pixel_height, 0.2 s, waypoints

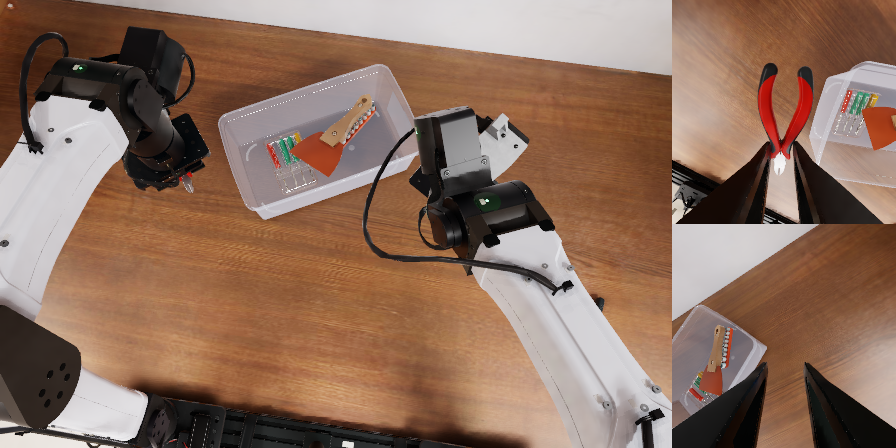R 174 577 241, 26 80 54, 77 16 -61, 38. L -229 597 254, -7 99 10, 86 1 51, 24. Camera 750, 0 96 28, 100 0 0

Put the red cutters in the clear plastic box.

R488218151490493496501 L218156158501501500476
